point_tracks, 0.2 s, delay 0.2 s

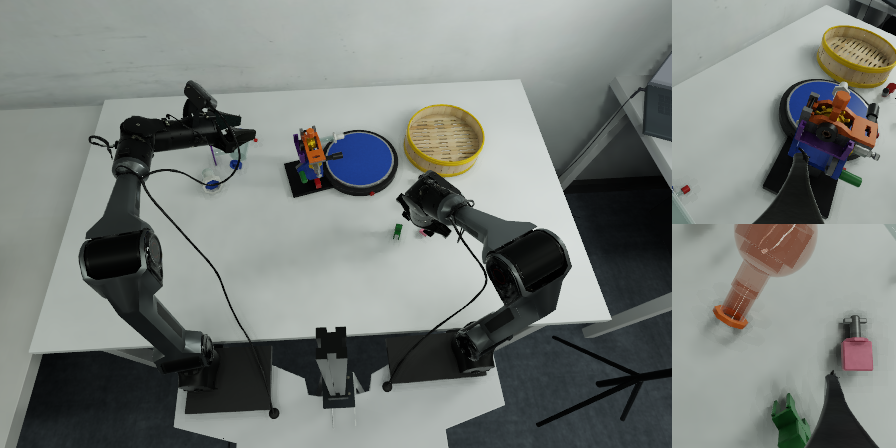R 217 -3 962, 21 25 95, 72 61 -32, 37. L -205 -213 856, 73 -24 64, 62 62 -48, 54. Camera 924, -1 -46 -89
0: (423.5, 209.1, 0.848)
1: (414.4, 215.9, 0.971)
2: (432.6, 229.8, 0.953)
10: (190.4, 132.5, 0.779)
11: (251.8, 136.0, 0.838)
12: (234.7, 119.2, 0.874)

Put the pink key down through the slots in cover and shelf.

0: (424.8, 211.2, 0.850)
1: (415.4, 219.0, 0.972)
2: (433.6, 233.3, 0.953)
10: (190.4, 132.5, 0.779)
11: (252.0, 136.2, 0.838)
12: (234.7, 119.2, 0.874)
